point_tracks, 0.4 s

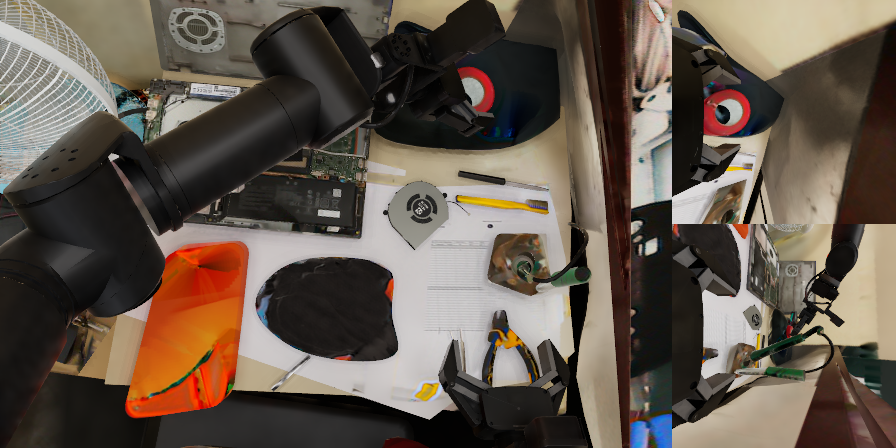R 197 133 752, -4 -86 51, 100 1 9, 107. L 184 -181 820, 70 -6 71, 30 93 -22, 89. Camera 849, 9 -26 -96
0: (514.3, 433.7, 0.691)
1: (445.8, 332.6, 0.746)
2: (546.2, 332.2, 0.758)
10: (419.4, 79.4, 0.735)
11: (488.4, 125.2, 0.808)
12: (459.7, 53.7, 0.832)

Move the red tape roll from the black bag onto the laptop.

10: (417.1, 83.2, 0.747)
11: (485.1, 127.8, 0.820)
12: (457.2, 57.2, 0.843)
